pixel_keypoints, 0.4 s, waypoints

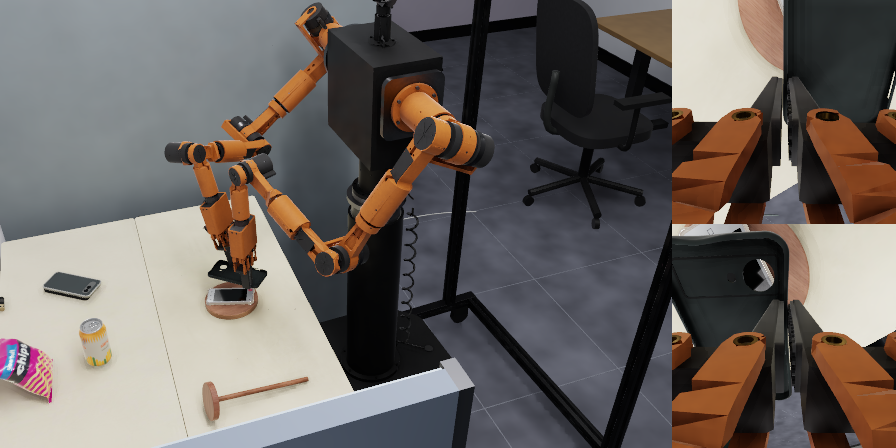R -281 99 1992, 21 85 48, 38 -53 76, 3. L -233 153 1917, 0 82 57, 35 -53 77, 3. Base. Camera 1319, 0 -83 -56

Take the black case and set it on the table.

R385498501397556502399551499 L409532500415580503409592497 B500500501
